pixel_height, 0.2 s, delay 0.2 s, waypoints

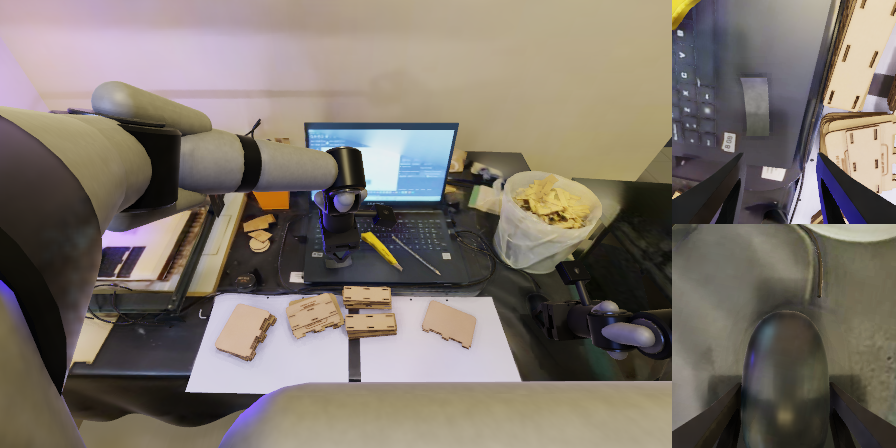R 444 637 347, -5 82 57, 100 0 9, 52. L 4 538 444, 1 100 6, 15 6 -99, 44. Base. Camera 654, 0 72 70, 100 0 0

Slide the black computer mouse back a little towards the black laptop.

R548315017500499500526 L339250115499500501501 B500500500
